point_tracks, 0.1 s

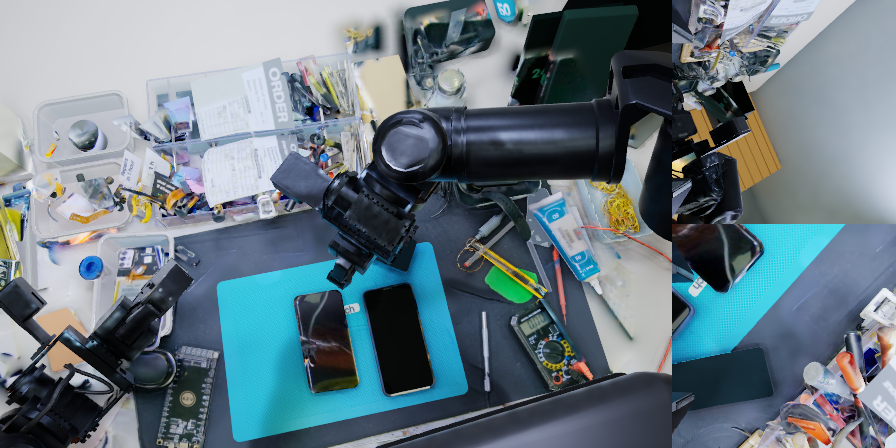R 35 43 822, 0 28 96, 59 -77 22, 80. L -180 49 689, 65 -73 21, 32 2 -95, 94. Camera 890, 0 -27 -96
0: (364.6, 232.2, 0.706)
1: (339.5, 282.4, 0.810)
2: (380.7, 227.1, 0.833)
10: (112.7, 342.6, 0.665)
11: (189.6, 269.2, 0.635)
12: (182.6, 261.1, 0.743)

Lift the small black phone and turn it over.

0: (368.2, 219.8, 0.715)
1: (345.6, 271.9, 0.819)
2: (381.0, 214.6, 0.842)
10: (112.8, 342.7, 0.665)
11: (189.6, 269.3, 0.635)
12: (182.6, 261.0, 0.744)
